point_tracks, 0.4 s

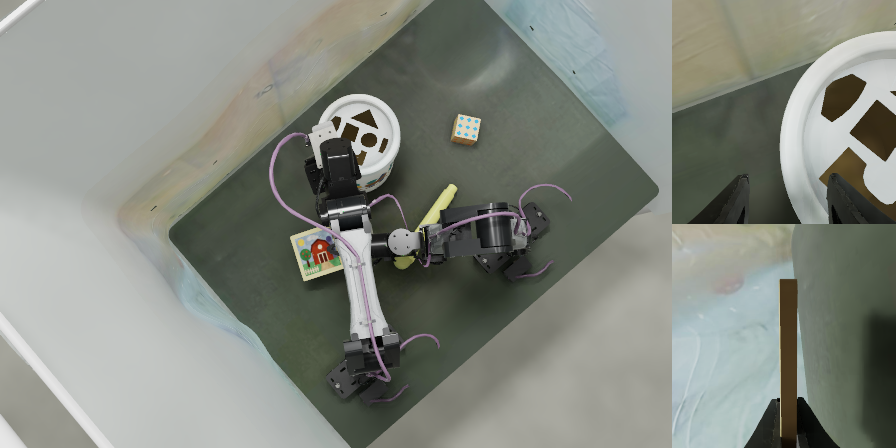R -7 58 1389, -98 7 19, 19 5 98, 4. L -22 -144 1236, -20 -51 83, 94 -34 2, 37. Camera 1480, 0 -10 -99
0: (384.1, 245.5, 1.367)
1: (331.9, 248.8, 1.377)
2: (334.0, 248.9, 1.401)
10: (337.0, 180.9, 1.136)
11: (338.1, 150.1, 1.236)
12: (312.3, 159.5, 1.235)

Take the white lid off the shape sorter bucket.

0: (384.1, 245.5, 1.367)
1: (332.1, 248.7, 1.379)
2: (333.8, 248.7, 1.399)
10: (339.1, 175.2, 1.141)
11: (336.7, 142.8, 1.239)
12: (310.9, 153.5, 1.237)
